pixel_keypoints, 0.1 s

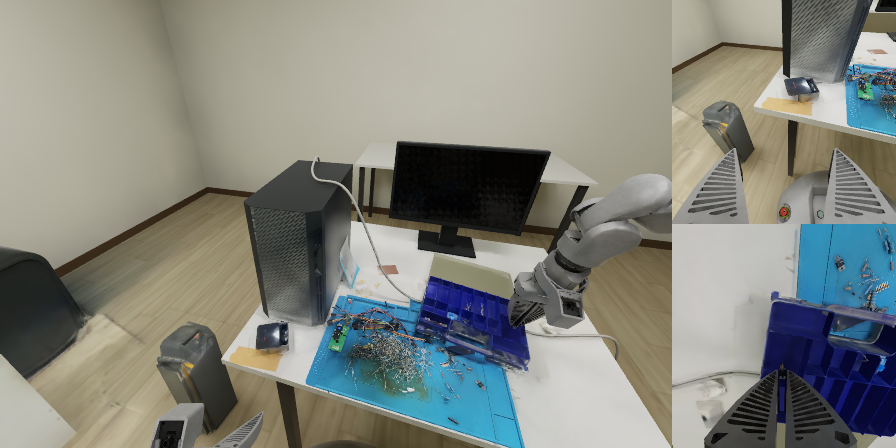R 459 246 693, 1 72 70, -97 -17 19, 8. L -207 370 511, -2 19 98, 100 0 2, 119. Base. Camera 641, 0 -87 -50

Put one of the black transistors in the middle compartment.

R700610510681648510672645508 L360853500428791500354792500 B500500500
